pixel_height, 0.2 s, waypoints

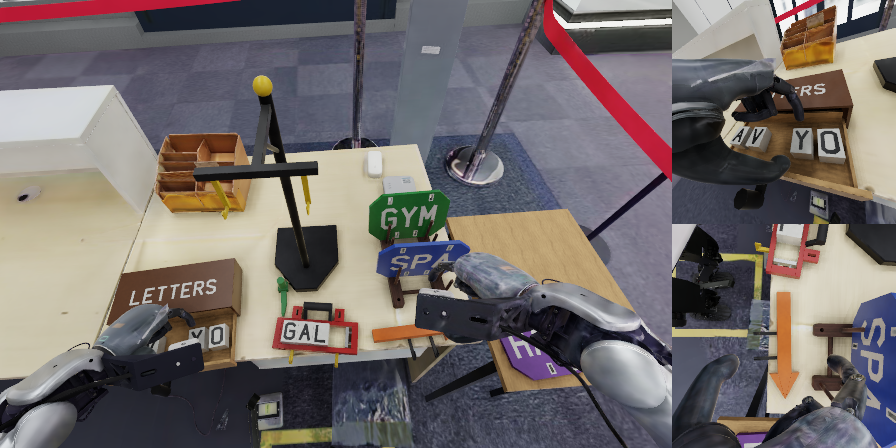R 155 468 174, -32 95 -1, -10 -2 99, 77, tips 72 58 132, 64 161 132, 38 110 68, 21 117 74, -1 120 70. L -298 568 144, 31 95 4, 3 3 -100, 50, tips 54 -88 138, 45 -157 139, 17 -115 74, -1 -124 83, -22 -128 77. Camera 638, -3 82 58, 100 3 0

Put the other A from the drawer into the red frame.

R443303170500500500501t500500500i500500500 L177342070499499501502t500500500i500499500r500500500l500500500
